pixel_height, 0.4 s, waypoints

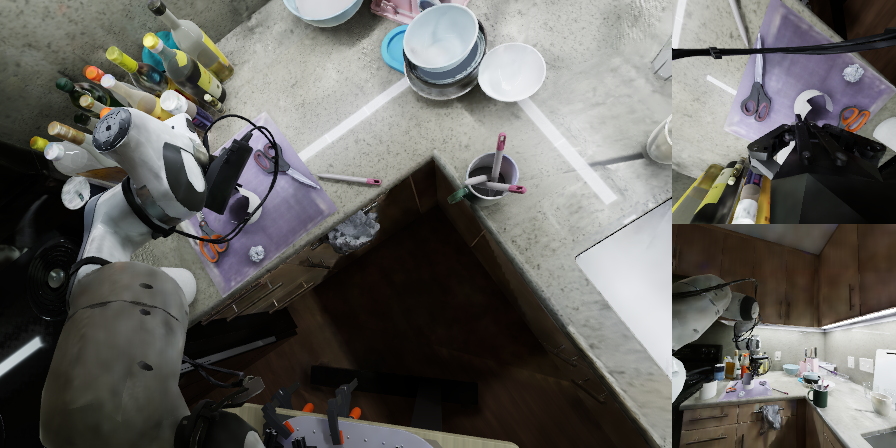R -433 755 214, 0 100 1, -43 1 -90, 3. Camera 852, -25 96 15, 97 26 0

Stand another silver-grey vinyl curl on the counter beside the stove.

R164214123499510499497
